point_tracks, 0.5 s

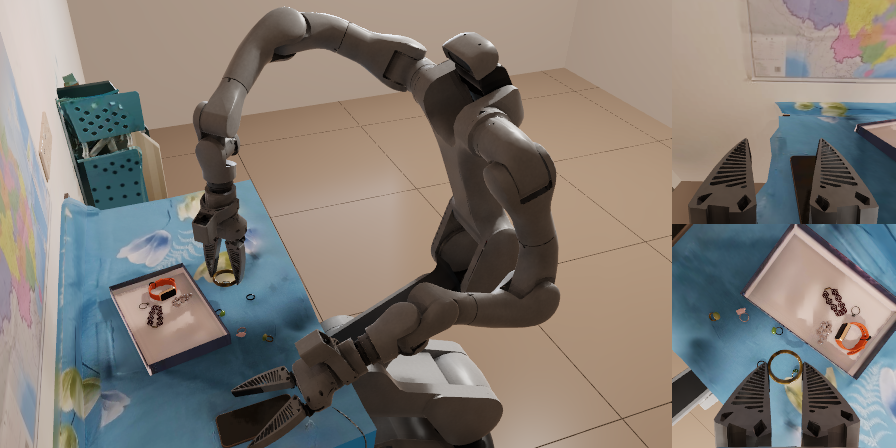R -265 121 1580, -4 84 54, -93 -23 30, 61. L -164 353 1192, -87 48 -4, -33 -53 78, 119. Base. Camera 1060, 0 -83 -56
0: (223.0, 232.6, 1.516)
1: (240.7, 278.6, 1.568)
2: (211.3, 270.1, 1.592)
10: (303.4, 385.6, 1.197)
11: (237.3, 390.4, 1.246)
12: (254.5, 448.8, 1.138)
base: (0.000, 0.000, 0.000)

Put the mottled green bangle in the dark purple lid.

0: (214.8, 238.0, 1.497)
1: (230.8, 284.5, 1.550)
2: (203.2, 276.1, 1.571)
10: (303.3, 385.4, 1.197)
11: (237.3, 390.4, 1.246)
12: (254.6, 448.7, 1.138)
